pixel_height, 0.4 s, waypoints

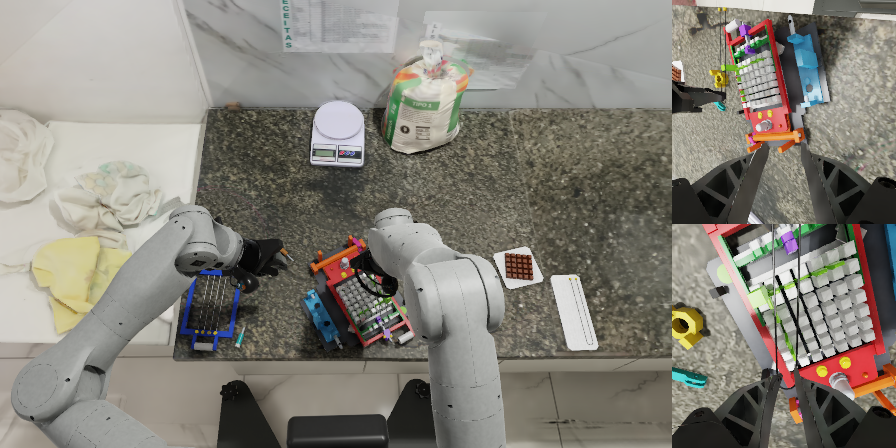R 119 1133 473, -4 99 14, -99 -3 -12, 16. L -101 1024 434, 53 83 14, -81 55 -21, 31. Camera 1236, 2 88 47, 100 -2 0

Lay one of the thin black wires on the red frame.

R355267101502463498496 L281269212500500500501
